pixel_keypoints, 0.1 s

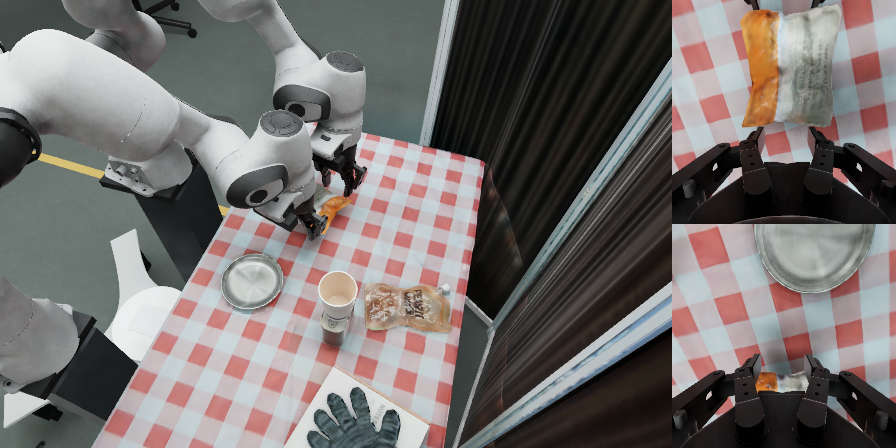R -77 10 1003, 4 53 85, -84 -44 32, 50. L 3 -92 1073, -4 63 77, -84 -44 32, 50. Camera 890, 0 -58 -81

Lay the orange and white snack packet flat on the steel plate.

R444479475466536477439512480 L489403476475451479501470478
